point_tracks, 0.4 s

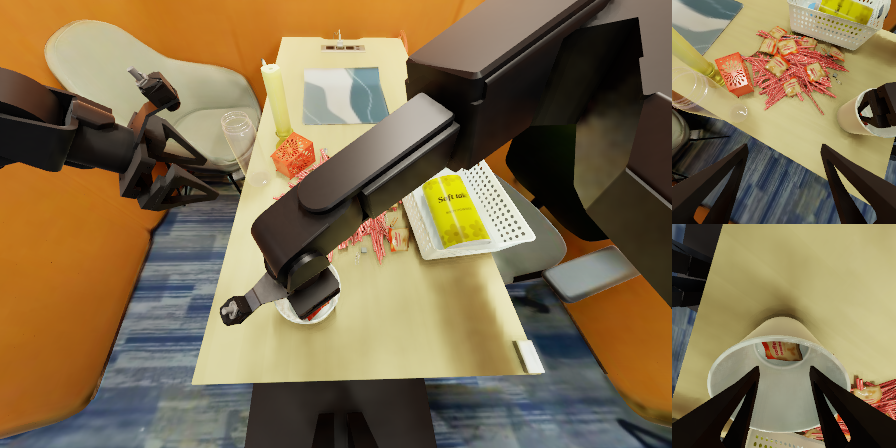R -50 108 366, -1 53 85, -59 -69 42, 56. L -211 -76 340, 53 15 84, 49 75 -44, 82. Base. Camera 443, 1 -51 -86
0: (296.6, 260.2, 0.264)
1: (318.9, 305.8, 0.350)
2: (295.4, 269.7, 0.382)
10: (91.4, 140.4, 0.239)
11: (210.9, 198.5, 0.317)
12: (197.0, 156.7, 0.362)
base: (0.000, 0.000, 0.000)

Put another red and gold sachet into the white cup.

0: (290.8, 244.2, 0.230)
1: (317.0, 300.3, 0.315)
2: (291.5, 260.3, 0.348)
10: (91.5, 140.4, 0.239)
11: (211.0, 198.4, 0.317)
12: (197.2, 156.6, 0.362)
